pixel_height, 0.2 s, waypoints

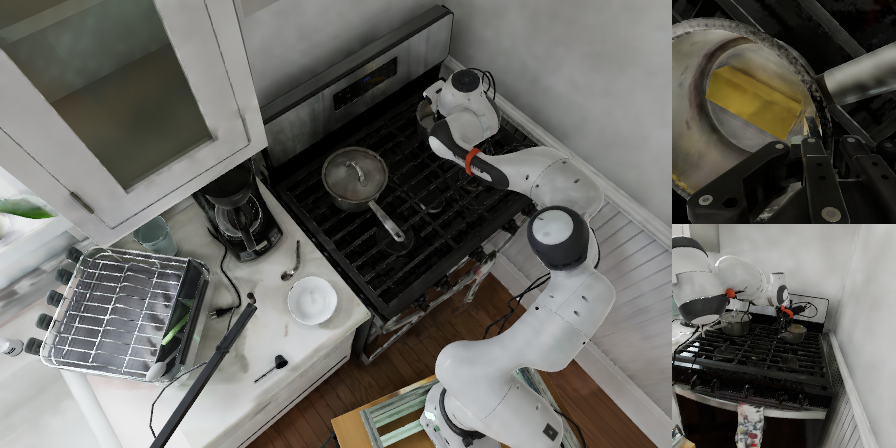R 329 1103 862, 5 96 28, -15 28 -95, 10. Camera 1198, 0 90 44, 100 0 0

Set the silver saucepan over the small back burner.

R438135096501500500490
